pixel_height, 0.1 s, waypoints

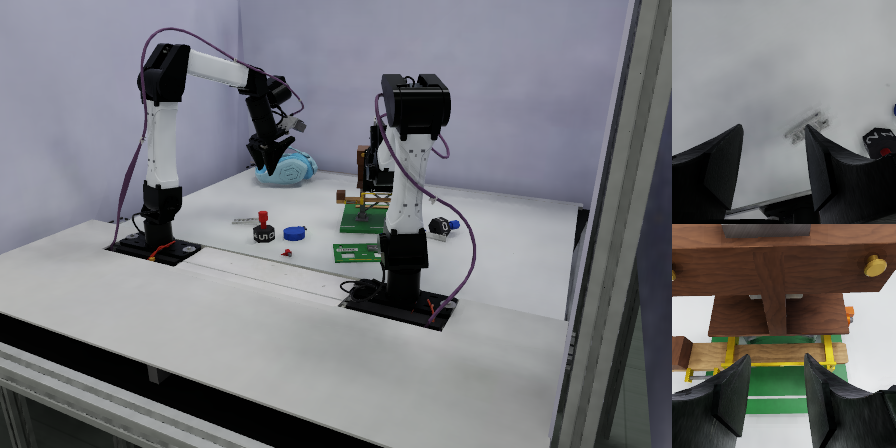R 117 391 1300, 8 25 96, 100 1 -8, 44. L -190 385 1443, 23 94 23, 63 4 -78, 52. Camera 513, 0 36 93, 100 0 0

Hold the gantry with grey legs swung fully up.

R384180133505501500499 L268168127500499500501
